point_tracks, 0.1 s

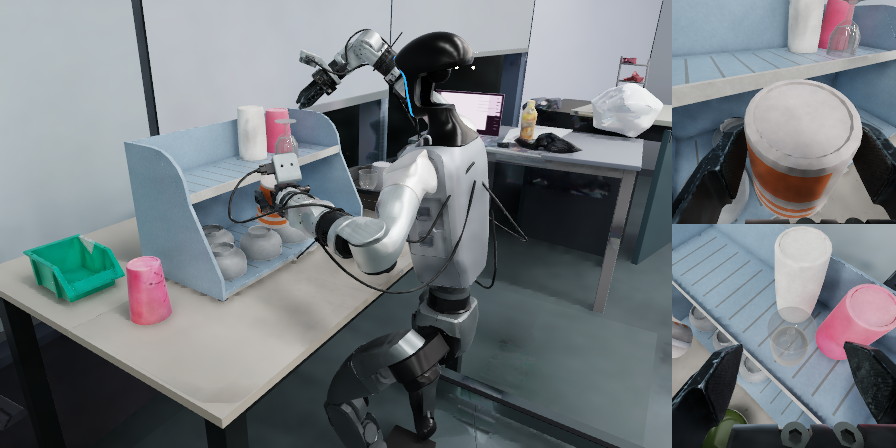R -88 -300 1234, -76 64 15, -13 -37 92, 76. L -128 -69 1037, -41 -28 87, 91 -18 38, 68. Camera 528, 0 -93 -37
0: (337.3, 70.0, 1.215)
1: (301.9, 106.0, 1.189)
2: (299.4, 100.2, 1.278)
10: (294.0, 205.2, 0.933)
11: (294.3, 187.9, 1.053)
12: (254.0, 194.2, 1.020)

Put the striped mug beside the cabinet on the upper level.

0: (337.2, 70.0, 1.216)
1: (302.0, 106.0, 1.189)
2: (299.4, 100.2, 1.278)
10: (302.4, 179.2, 0.952)
11: (296.2, 162.9, 1.066)
12: (265.1, 168.5, 1.039)
